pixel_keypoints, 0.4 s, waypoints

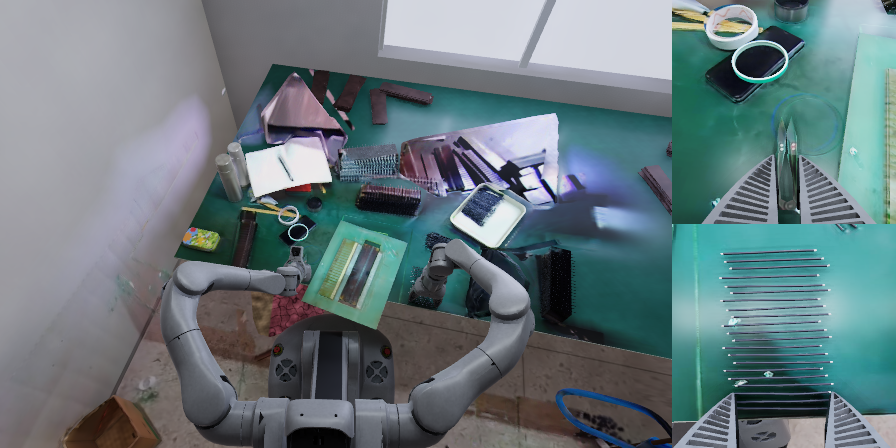R 326 291 1494, 1 55 83, 97 19 -14, 87. L -133 165 1572, 6 -3 100, 100 8 -5, 21. Camera 1420, 0 -56 -83

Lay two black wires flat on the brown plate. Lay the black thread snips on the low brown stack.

R593596499574611498600620499 L462569500471563500462562500
